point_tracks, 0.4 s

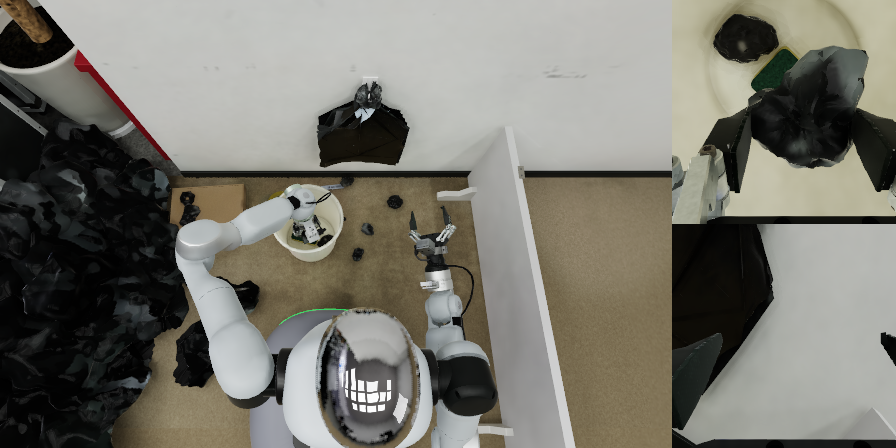R 277 -47 1167, -13 -98 12, 79 -18 -59, 100. L -107 30 1467, 2 31 95, -89 44 -13, 61. Camera 1557, 0 -33 -95
0: (433.5, 247.7, 1.152)
1: (409.4, 212.4, 1.202)
2: (446.0, 204.4, 1.132)
10: (304.9, 222.2, 1.353)
11: (298.3, 236.6, 1.462)
12: (317.4, 227.3, 1.472)

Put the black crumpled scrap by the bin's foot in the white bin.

10: (305.4, 225.8, 1.408)
11: (299.7, 239.5, 1.516)
12: (316.0, 230.7, 1.527)
